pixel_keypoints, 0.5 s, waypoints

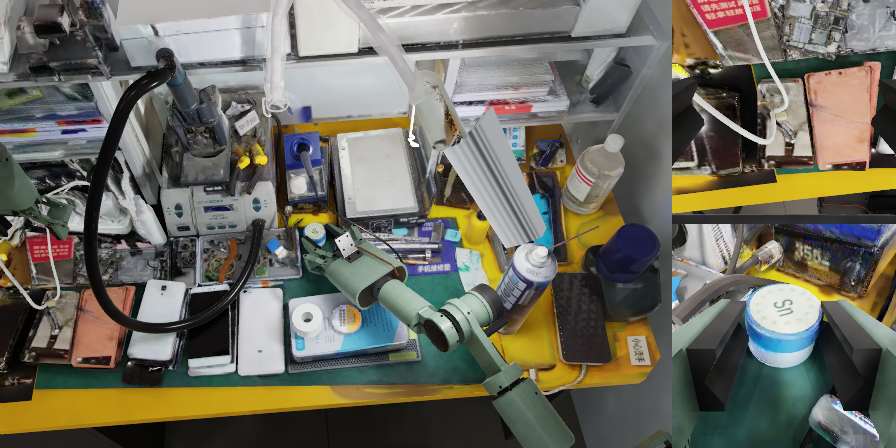R -29 25 1058, -53 -38 76, 81 -50 31, 36. L -457 14 889, 0 51 86, 100 6 -4, 75. Camera 941, 0 -52 -85

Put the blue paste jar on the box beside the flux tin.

R520562488472528490495508488 L163448500232516500171511500
